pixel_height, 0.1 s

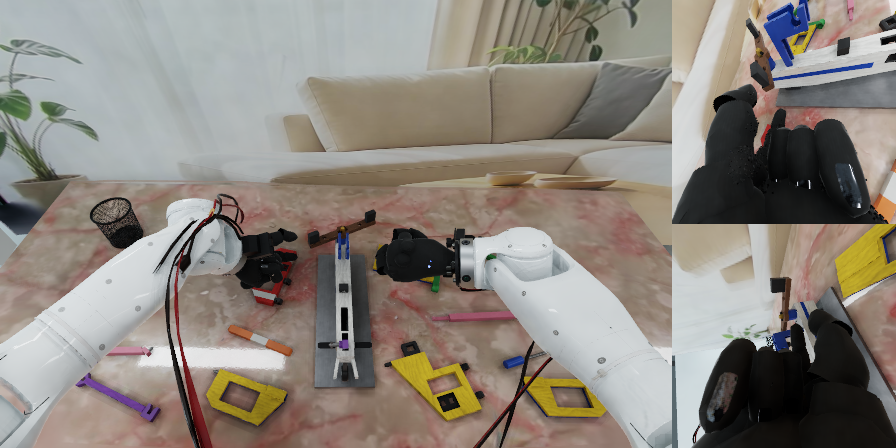R 116 557 447, -18 82 54, 96 27 -9, 15, tips 5 -143 185, 13 -157 180, -26 -133 97, -14 -131 88, 7 -125 77. L -80 569 463, 86 12 49, -8 99 -9, 40, tips -52 124 194, -39 161 188, -41 124 94, -31 126 85, -12 122 85. Camera 689, 1 73 68, 100 -1 0

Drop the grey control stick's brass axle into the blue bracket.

R393252132500500500503t500500500i500500500 L296247126501501498503t500500500i500500500r500500500
